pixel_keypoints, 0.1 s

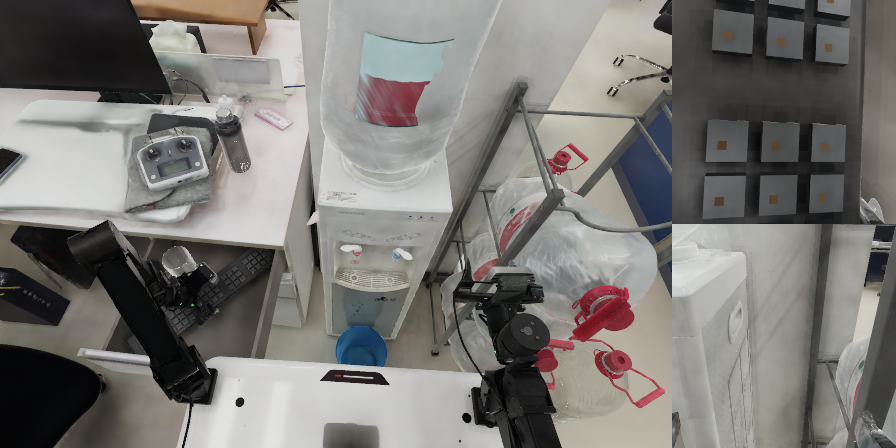R 319 85 752, 6 -80 60, 100 5 -3, 88. L -372 219 1039, 32 27 91, 69 60 -41, 81. Camera 838, 0 -56 -83

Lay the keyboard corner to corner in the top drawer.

L341610502380631504363598500
